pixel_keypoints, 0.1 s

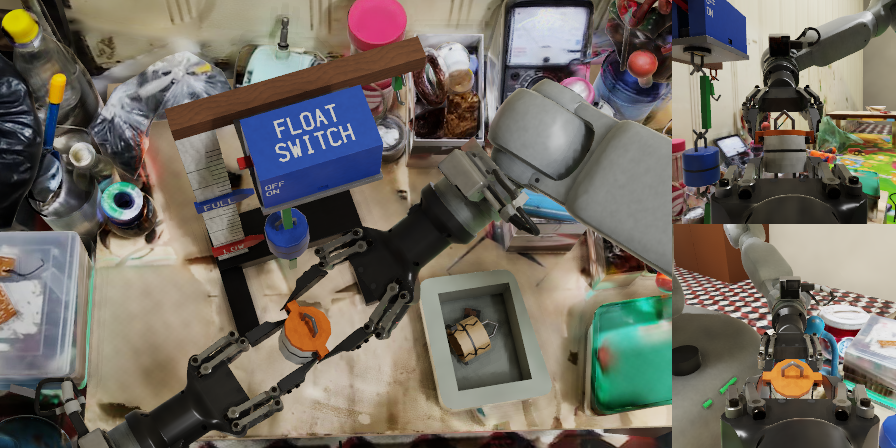R -28 105 906, -74 63 21, -58 -77 28, 64. L -33 118 930, 82 -53 20, 57 77 -29, 46. Camera 1148, 0 -36 -93

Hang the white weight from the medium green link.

R563545500484683506459631494 L368771500475687506460655494
